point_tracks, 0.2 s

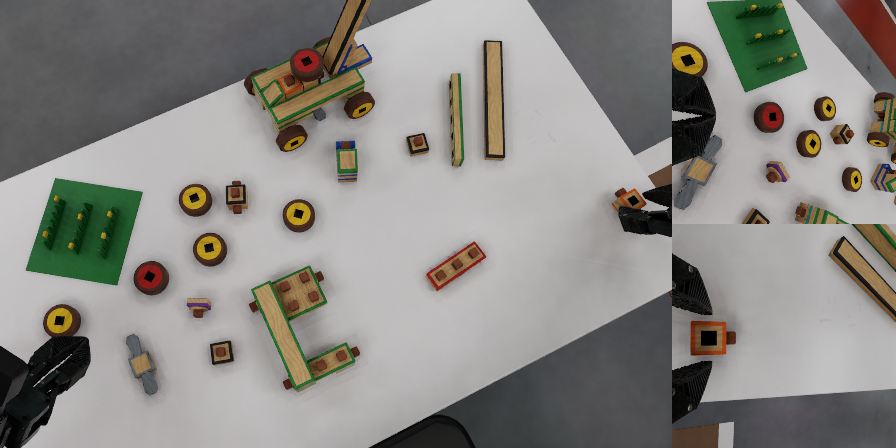R 470 -31 1024, -24 -15 96, 87 -47 15, 45. L -351 167 897, 27 -37 89, 84 54 -3, 0. Camera 1004, 0 -31 -95
0: (693.4, 214.7, 0.909)
1: (618.2, 213.9, 1.019)
2: (651.3, 194.8, 1.029)
10: (19.7, 398.5, 0.790)
11: (87.0, 349.5, 0.897)
12: (75.0, 341.5, 0.897)

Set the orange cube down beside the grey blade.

0: (691.0, 213.8, 0.913)
1: (617.2, 212.4, 1.023)
2: (648.3, 194.4, 1.032)
10: (19.5, 398.4, 0.791)
11: (87.0, 349.5, 0.897)
12: (75.0, 341.5, 0.897)
